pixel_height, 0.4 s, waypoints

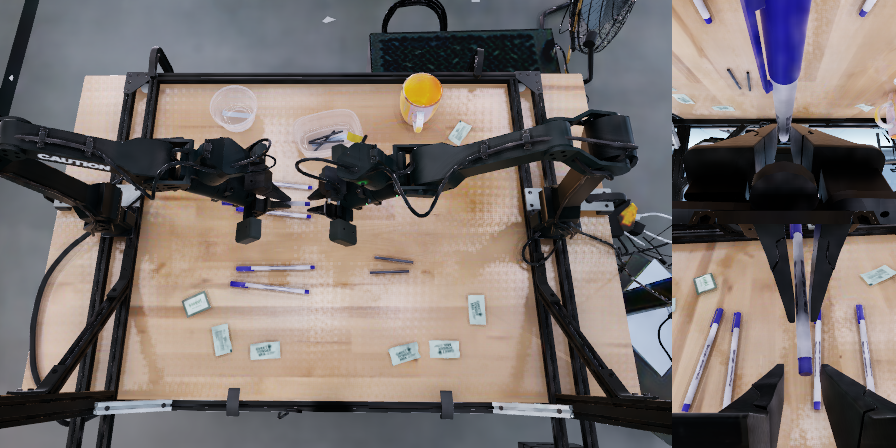R -48 820 307, -79 62 1, 2 1 100, 20. L -102 818 308, 76 65 -1, 1 0 100, 8. Camera 972, -1 95 31, 100 1 0

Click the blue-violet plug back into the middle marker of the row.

R319203153500500500501 L285202154500500500492
